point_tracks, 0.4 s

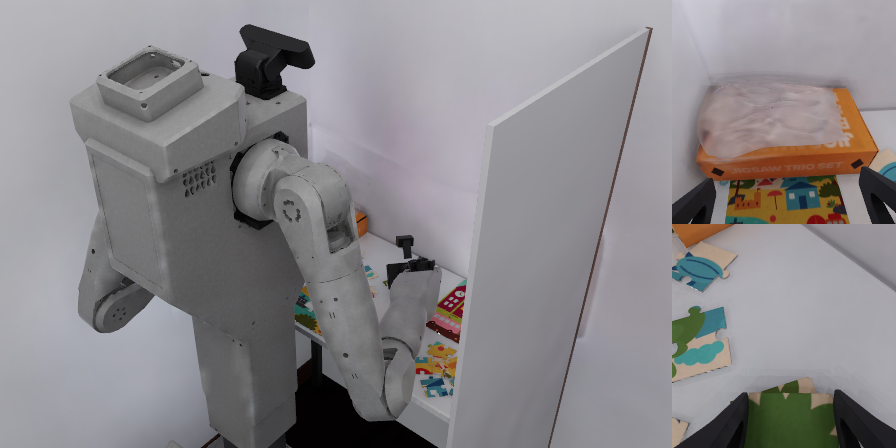R 172 141 2060, -21 8 97, 97 -7 22, 51. L -120 -53 2121, 60 -11 79, 76 38 -52, 89. Camera 1307, 0 -83 -56
0: (412.0, 274.5, 1.943)
1: (386.2, 276.1, 2.052)
2: (410.7, 273.9, 2.067)
10: (265.5, 209.6, 2.026)
11: (308.2, 212.7, 2.093)
12: (280.0, 198.5, 2.149)

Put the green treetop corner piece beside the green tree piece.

0: (411.6, 274.9, 1.955)
1: (387.1, 276.7, 2.064)
2: (407.0, 274.5, 2.078)
10: (265.3, 210.7, 2.027)
11: (308.0, 213.7, 2.094)
12: (279.7, 199.5, 2.151)
